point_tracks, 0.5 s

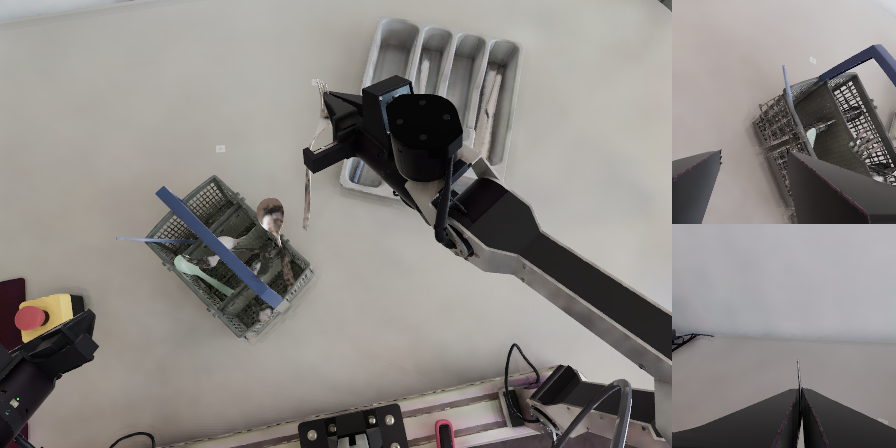R -8 -153 530, -57 -63 53, 82 -45 35, 2. L -320 122 530, 5 -44 90, 88 -41 -25, 39. Camera 762, 0 -26 -96
0: (392.2, 152.2, 0.467)
1: (322.3, 102.7, 0.526)
2: (337.2, 96.3, 0.534)
10: (3.9, 402.0, 0.423)
11: (94.0, 314.8, 0.523)
12: (59.3, 331.5, 0.538)

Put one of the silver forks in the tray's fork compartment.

0: (416.8, 103.4, 0.490)
1: (357.0, 72.6, 0.570)
2: (370.0, 68.5, 0.576)
10: (4.0, 401.8, 0.423)
11: (94.6, 314.4, 0.523)
12: (59.0, 331.6, 0.538)
